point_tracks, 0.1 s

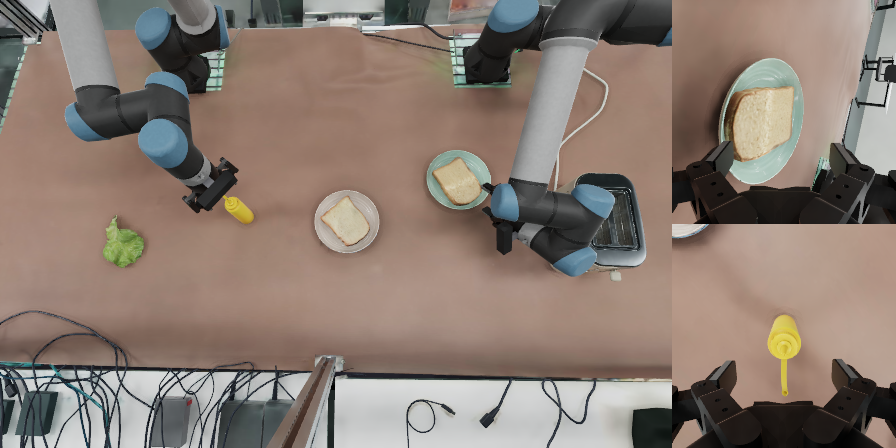R -299 -78 882, 5 25 97, -64 75 -16, 85. L 423 -73 959, -38 -55 75, -32 -68 -66, 85. Camera 1046, -4 -25 -97
0: (201.5, 176.6, 0.766)
1: (235.2, 179.6, 0.891)
2: (207.1, 209.1, 0.874)
10: (518.5, 221.0, 0.869)
11: (484.9, 184.1, 0.924)
12: (485.9, 211.2, 0.993)

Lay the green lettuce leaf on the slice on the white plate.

0: (201.5, 176.6, 0.766)
1: (235.2, 179.6, 0.891)
2: (207.1, 209.2, 0.874)
10: (521.7, 219.9, 0.854)
11: (487.2, 182.6, 0.909)
12: (488.0, 210.4, 0.978)
